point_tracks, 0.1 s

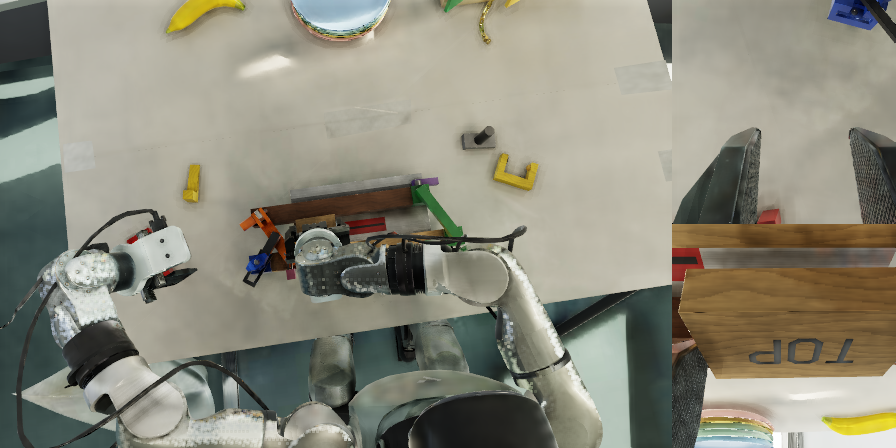R -32 4 732, -8 -31 95, -99 16 -3, 64. L -220 54 670, 46 -6 89, 39 91 -15, 31. Camera 833, 0 -16 -99
0: (319.9, 254.3, 0.618)
1: (341.9, 222.3, 0.733)
2: (290.5, 230.4, 0.731)
10: (113.8, 273.0, 0.564)
11: (192.6, 276.7, 0.666)
12: (180.8, 244.9, 0.674)

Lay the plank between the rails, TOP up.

0: (319.2, 249.3, 0.619)
1: (330.1, 224.9, 0.736)
2: (303.7, 228.9, 0.735)
10: (113.8, 273.0, 0.564)
11: (192.8, 276.9, 0.666)
12: (180.8, 244.5, 0.674)
